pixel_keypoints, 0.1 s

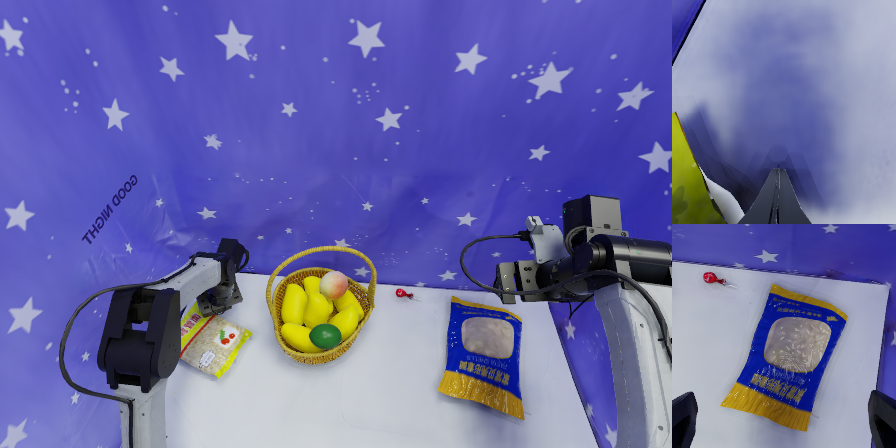R 345 115 636, -1 29 96, 100 -3 1, 98. L -320 227 936, -33 55 77, 83 -22 51, 0. Camera 842, 0 -70 -71

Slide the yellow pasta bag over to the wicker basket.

R729579500 L377598493377628487369631486
